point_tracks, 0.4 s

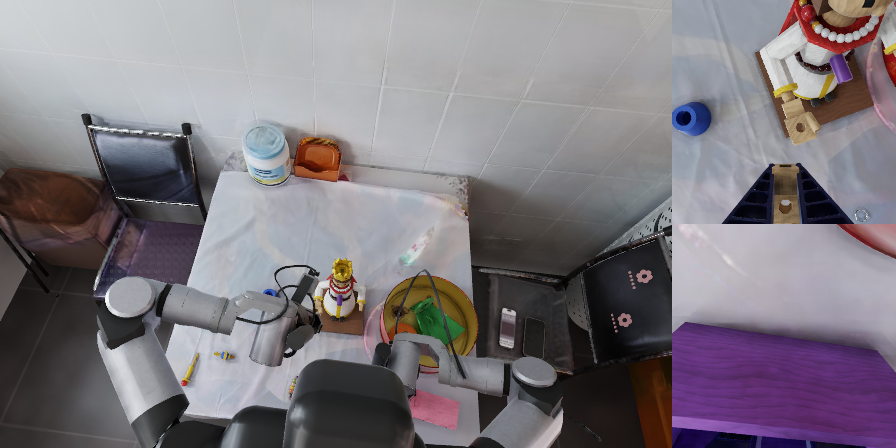R 145 481 1160, -4 56 83, 100 9 -2, 28. L -78 234 1092, 17 6 98, 91 37 -18, 17. Camera 1264, 2 -49 -87
0: (395.0, 387.7, 1.061)
1: (379.7, 397.1, 1.160)
2: (397.1, 398.7, 1.160)
10: (293.5, 321.6, 0.974)
11: (312.5, 316.7, 1.088)
12: (299.7, 310.8, 1.095)

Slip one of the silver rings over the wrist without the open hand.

0: (394.5, 387.8, 1.065)
1: (379.4, 397.3, 1.164)
2: (396.4, 398.9, 1.164)
10: (293.5, 321.4, 0.974)
11: (309.5, 315.2, 1.090)
12: (302.6, 312.0, 1.093)
